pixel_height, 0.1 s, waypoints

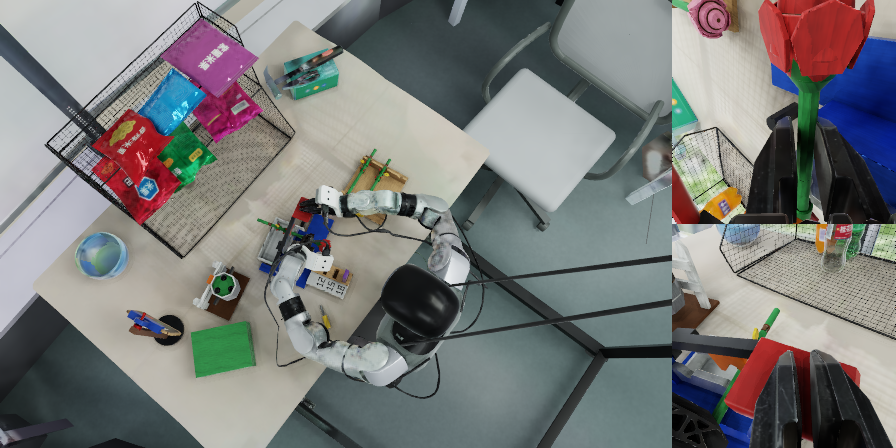R -84 1185 398, -95 32 4, 5 1 100, 9. L -73 1258 328, 21 73 65, -28 68 -67, 9. Camera 1331, 0 96 28, 100 0 0

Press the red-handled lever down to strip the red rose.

R306211113500499500499 L310240070501500499491
